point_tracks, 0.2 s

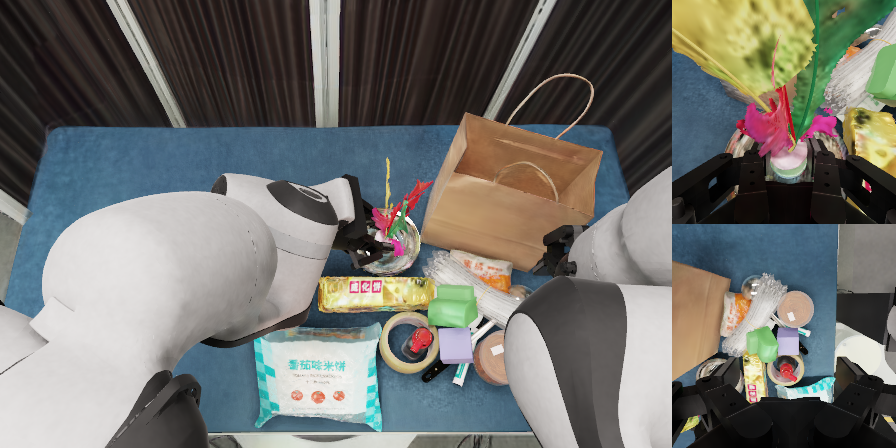R 242 99 563, 1 37 93, -3 93 -37, 85. L 82 21 857, 73 16 67, 15 91 -38, 32. Camera 872, -1 -38 -92
0: (599.1, 283.7, 0.451)
1: (542.3, 266.2, 0.582)
2: (554.1, 357.6, 0.543)
10: (332.9, 225.4, 0.777)
11: (386.1, 250.2, 0.847)
12: (380.6, 222.6, 0.867)

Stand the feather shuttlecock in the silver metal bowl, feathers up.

10: (333.5, 227.1, 0.791)
11: (386.0, 251.1, 0.861)
12: (380.5, 223.9, 0.880)
